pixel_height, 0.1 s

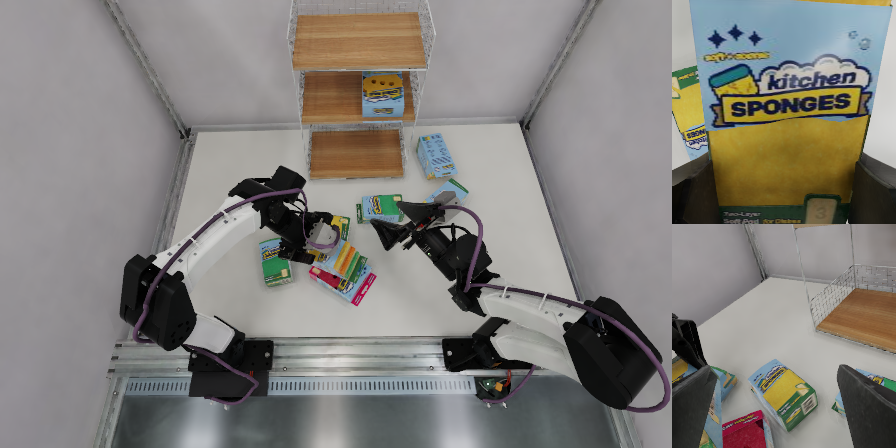R 93 704 422, -64 -19 75, 70 28 66, 85. L -87 790 382, 55 83 -8, -38 17 -91, 68. Camera 939, -3 87 49, 100 4 0

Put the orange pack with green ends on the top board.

R381225217511486473501 L317238167503504496460
